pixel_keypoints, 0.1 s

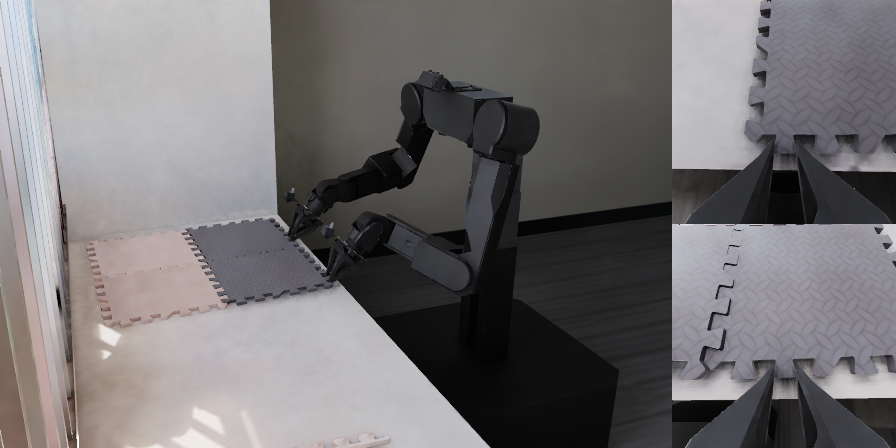R -131 34 2189, -63 78 5, -34 -32 88, 25. L -12 137 1899, -61 79 3, -36 -31 88, 25. Base. Camera 801, 0 -94 -34

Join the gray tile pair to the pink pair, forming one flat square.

R483470503459518506456512502 L522521505493570503498578507 B500500500
